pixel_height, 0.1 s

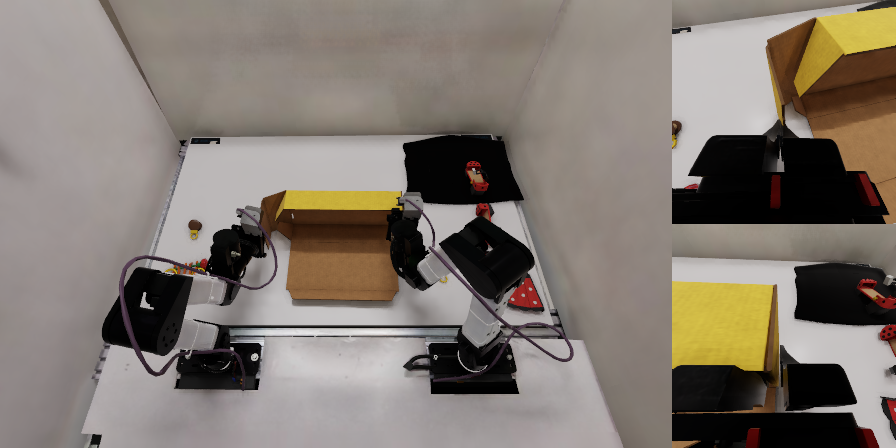R 160 867 584, 2 20 98, 100 -1 -2, 8. L -225 867 536, 24 30 92, 97 2 -26, 0. Camera 946, -2 84 54, 100 2 0

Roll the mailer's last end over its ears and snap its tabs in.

R397217078499497500492 L267235085502494498500
